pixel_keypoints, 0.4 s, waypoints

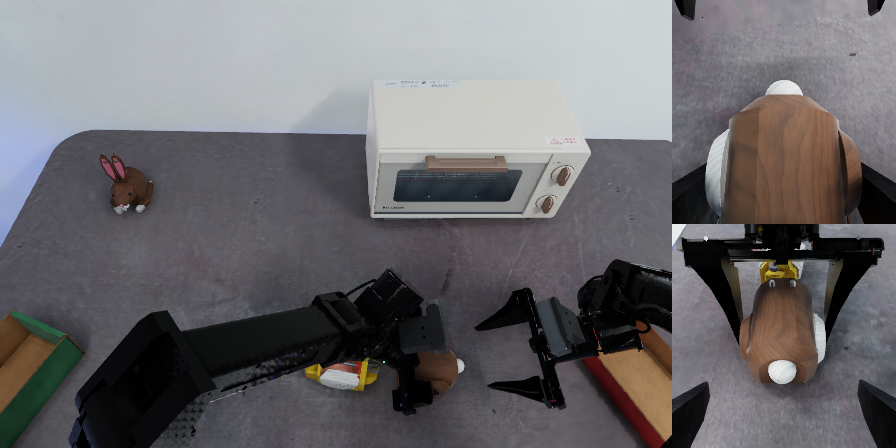R 227 196 694, -87 31 39, 0 -79 62, 87. L 144 223 727, 63 47 61, 0 79 -61, 74. Camera 739, 1 -62 -79

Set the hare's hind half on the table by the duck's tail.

R737670500659752498644645502 L548678502594768497587666508
